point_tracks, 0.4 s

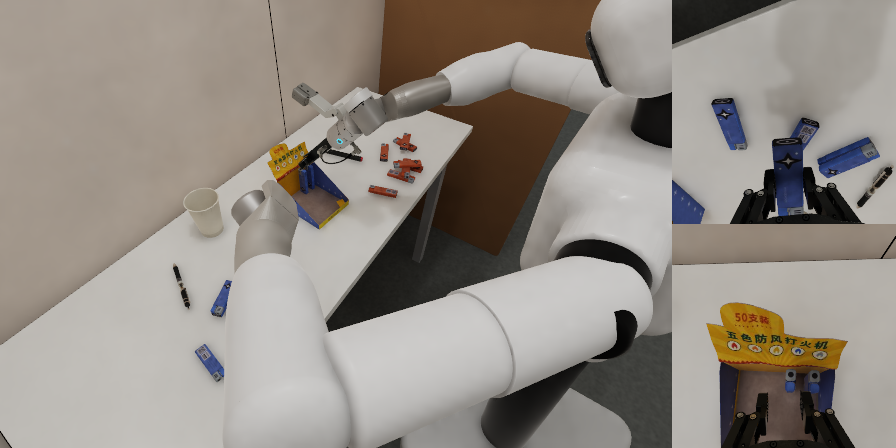R -76 -165 989, -54 26 80, 58 -58 57, 29. L -139 120 778, -12 45 89, -78 51 -36, 25. Camera 750, -1 -67 -74
0: (331.1, 141.1, 0.893)
1: (301.2, 165.7, 0.975)
2: (312.8, 156.6, 1.003)
10: (265.9, 260.9, 0.672)
11: (259.3, 288.1, 0.770)
12: (277.6, 275.9, 0.786)

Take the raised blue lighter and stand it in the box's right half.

0: (339.7, 123.2, 0.871)
1: (306.8, 158.1, 0.931)
2: (315.4, 149.9, 0.968)
10: (289.3, 243.0, 0.685)
11: (282.4, 259.9, 0.794)
12: (290.5, 255.1, 0.800)
